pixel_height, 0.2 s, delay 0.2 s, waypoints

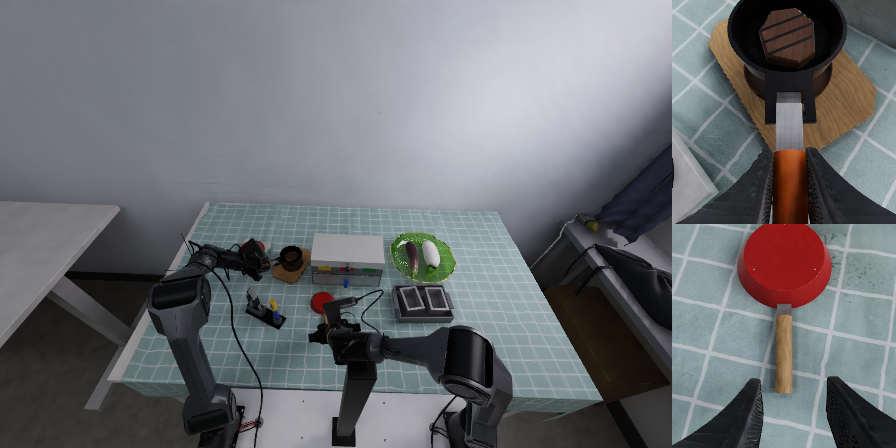R 6 800 345, -12 83 54, 97 -1 23, 35. L -231 791 560, 53 75 40, 58 2 -82, 17. Camera 865, 2 71 70, 100 -2 0

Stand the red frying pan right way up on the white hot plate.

R330333053499502500501 L266268064497499500485
